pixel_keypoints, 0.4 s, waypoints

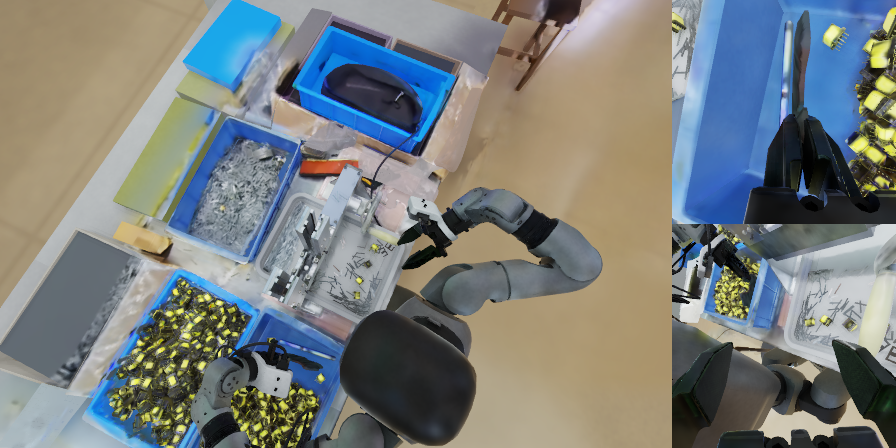R 143 61 660, -73 56 39, 7 -51 86, 77. L -118 310 722, 53 18 83, -25 97 -5, 2. Camera 853, 0 -27 -96

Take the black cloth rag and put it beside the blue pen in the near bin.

R622491494574559496570516502 L409714513447705512448694512
